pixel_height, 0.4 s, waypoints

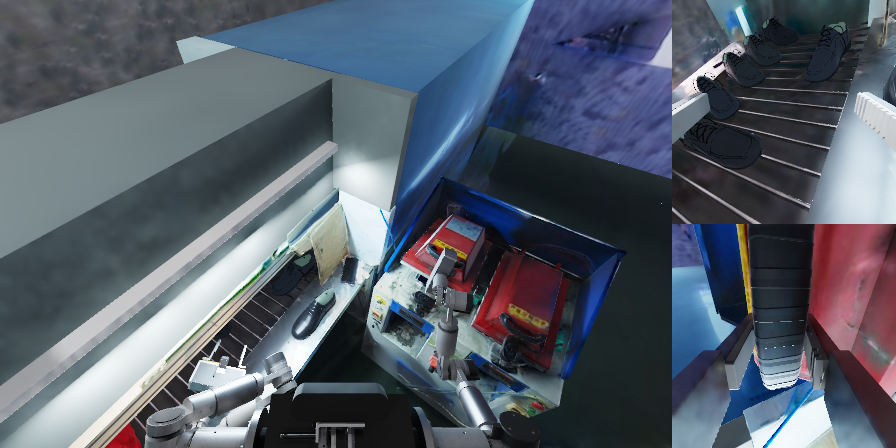R 418 907 656, 36 47 81, -28 88 -39, 26. L -392 1093 384, 1 35 94, 95 29 -12, 92. Camera 1267, 0 73 68, 100 0 0

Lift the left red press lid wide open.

R444252385498500502474
